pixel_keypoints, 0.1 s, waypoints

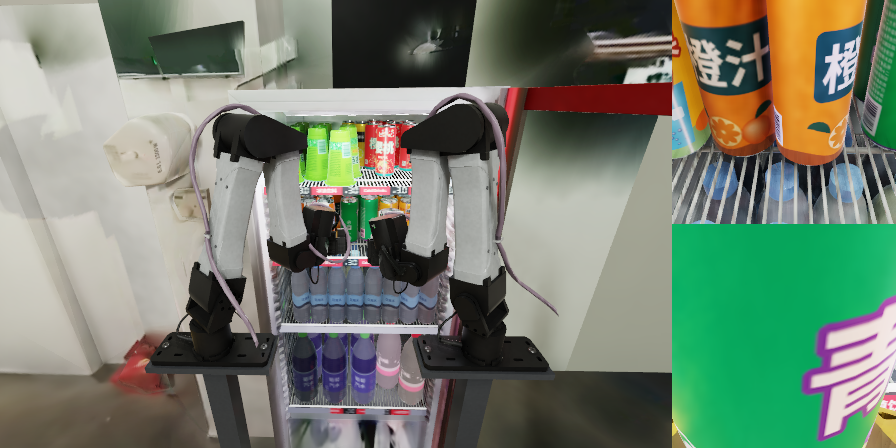R 137 59 788, 12 -14 98, 99 0 -12, 55. L -47 32 849, 0 -17 98, 100 -1 0, 93. Camera 428, -1 -92 -38

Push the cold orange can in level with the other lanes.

R549545500541526496554527502 L468530442493517456447520447
